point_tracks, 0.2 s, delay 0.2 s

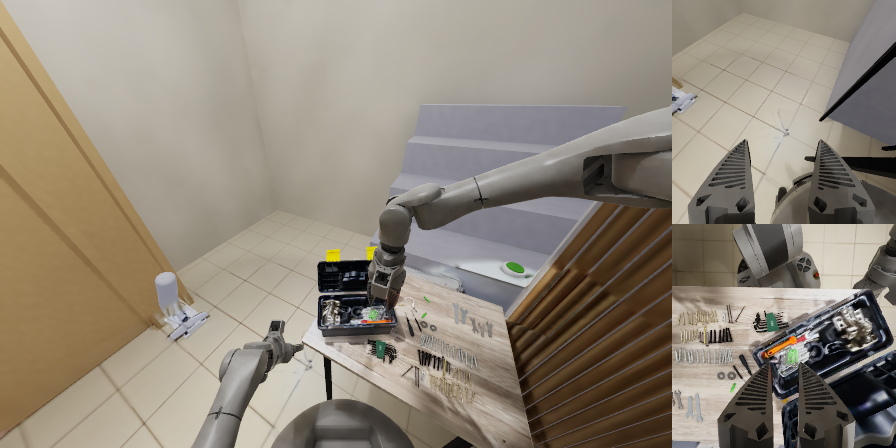R 144 260 624, 1 84 54, -90 -22 37, 47. L -200 498 788, 1 46 89, 100 -1 -1, 119. Base. Camera 653, 0 -84 -54
0: (385.3, 279.1, 0.560)
1: (391.0, 308.7, 0.612)
2: (370.5, 300.9, 0.637)
10: (278.8, 349.9, 0.682)
11: (304.0, 346.3, 0.788)
12: (270.0, 346.2, 0.789)
base: (0.000, 0.000, 0.000)

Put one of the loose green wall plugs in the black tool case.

0: (415.3, 275.5, 0.565)
1: (415.7, 306.1, 0.614)
2: (400.1, 297.1, 0.643)
10: (278.8, 349.8, 0.682)
11: (304.1, 346.2, 0.788)
12: (269.9, 346.2, 0.789)
